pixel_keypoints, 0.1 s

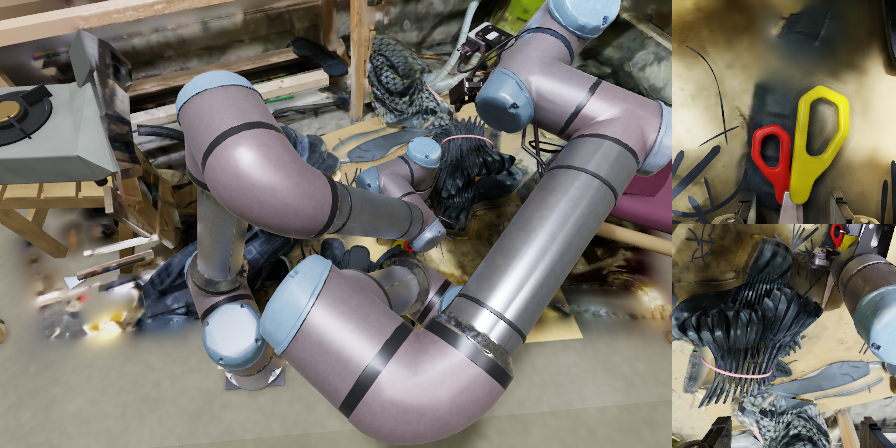R 291 -245 739, -3 6 100, -100 8 -3, 88. L 195 21 1035, 1 58 81, -100 -3 3, 55. Camera 914, -1 -52 -85

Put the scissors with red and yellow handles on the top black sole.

L574472500556510500579511500
